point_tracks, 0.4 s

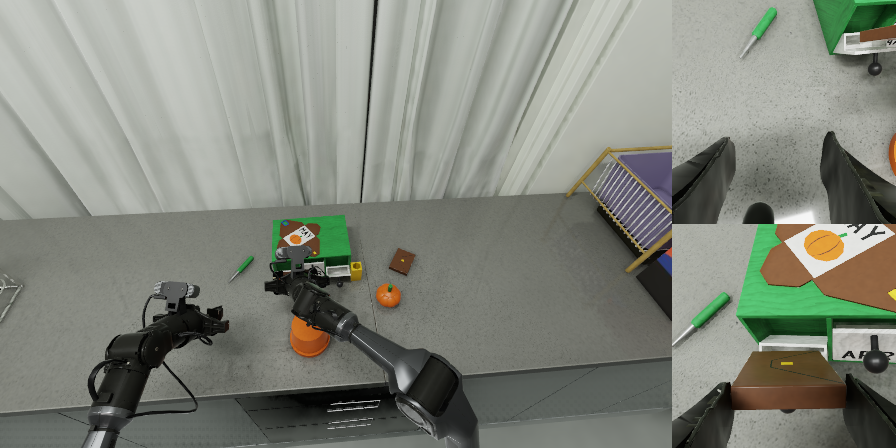R -113 131 856, -31 -11 94, 95 -4 31, 58. L -283 195 744, 14 -5 99, 99 5 -13, 45. Camera 854, 0 -66 -75
0: (301.9, 288.7, 0.742)
1: (276.5, 276.4, 0.844)
2: (306.7, 273.8, 0.868)
10: (175.9, 331.2, 0.625)
11: (222.6, 312.9, 0.740)
12: (195.2, 310.3, 0.748)

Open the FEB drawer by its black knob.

0: (302.0, 293.0, 0.756)
1: (279.1, 280.3, 0.859)
2: (304.9, 278.0, 0.880)
10: (175.8, 331.3, 0.625)
11: (222.5, 313.0, 0.740)
12: (195.1, 310.4, 0.748)
